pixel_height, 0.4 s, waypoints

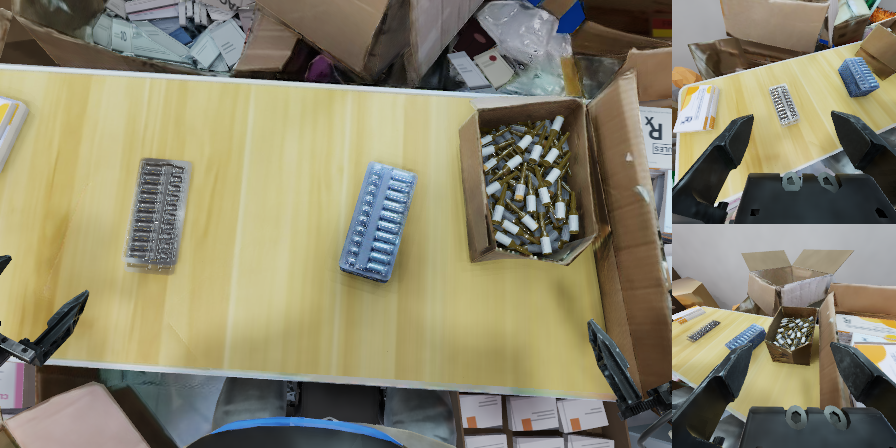R 280 540 34, -34 27 90, 94 11 32, 82. L -281 545 65, 35 58 73, 91 -4 -41, 82. Camera 753, 0 98 22, 100 0 0

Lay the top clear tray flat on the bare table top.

L054270184497498500500
